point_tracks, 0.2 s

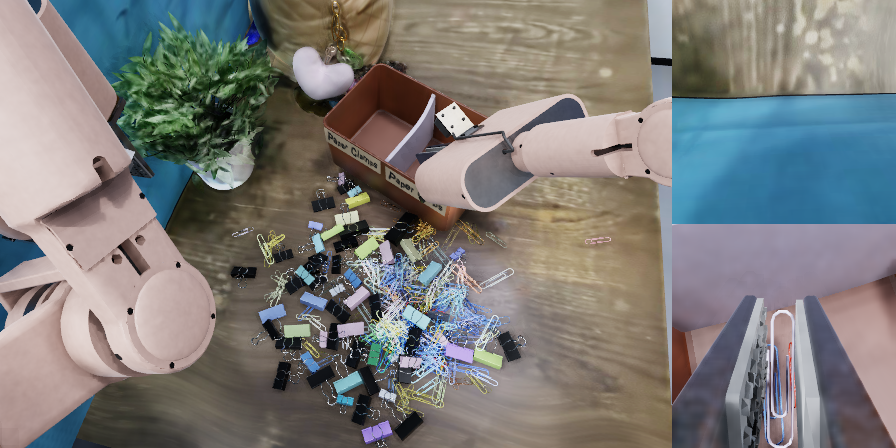R 122 -84 608, -30 -10 95, 81 -56 20, 8. L -210 -16 458, 11 43 89, -22 89 -40, 82. Camera 592, -11 -43 -90
0: (487.4, 154.7, 0.494)
1: (422.6, 164.5, 0.605)
2: (439.3, 153.0, 0.611)
10: (34.3, 132.0, 0.350)
11: (96.9, 255.4, 0.437)
12: (139.3, 163.3, 0.478)

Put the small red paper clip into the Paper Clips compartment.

0: (480.4, 166.3, 0.507)
1: (418.9, 174.2, 0.618)
2: (434.2, 162.8, 0.623)
10: (34.5, 131.9, 0.350)
11: (97.1, 255.3, 0.437)
12: (139.5, 163.2, 0.478)
